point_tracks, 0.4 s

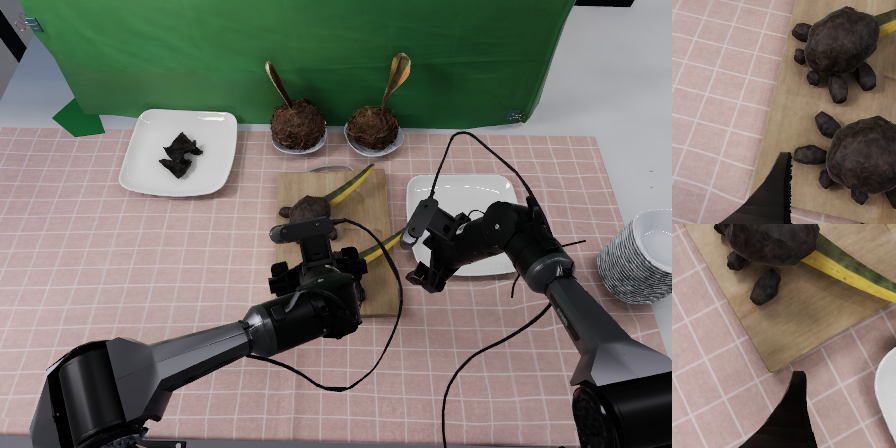R 147 62 808, -38 28 88, 48 -76 44, 70. L -37 65 764, -16 -13 98, 97 -20 13, 79. Camera 863, 2 -50 -87
0: (466.5, 243.7, 0.702)
1: (411.8, 281.9, 0.788)
2: (432.6, 240.1, 0.828)
10: (322.5, 283.1, 0.646)
11: (342.6, 258.3, 0.770)
12: (282.4, 271.0, 0.757)

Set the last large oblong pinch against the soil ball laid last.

done
